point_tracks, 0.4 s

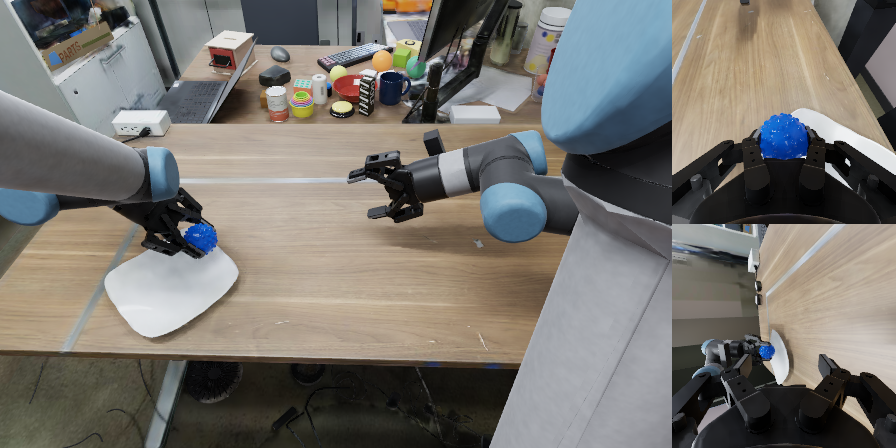R 48 -51 709, -87 19 45, 45 67 59, 85. L -259 31 732, 68 56 47, -16 74 -66, 48. Camera 626, -2 -69 -72
0: (424.4, 181.1, 0.655)
1: (349.4, 175.5, 0.678)
2: (372.5, 215.8, 0.740)
10: (144.2, 203.3, 0.676)
11: (194.4, 253.7, 0.709)
12: (208.2, 226.8, 0.754)

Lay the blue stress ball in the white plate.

0: (424.4, 181.0, 0.655)
1: (349.4, 175.5, 0.678)
2: (372.6, 215.7, 0.740)
10: (105.1, 221.7, 0.654)
11: (159.7, 267.8, 0.701)
12: (167.1, 256.3, 0.720)
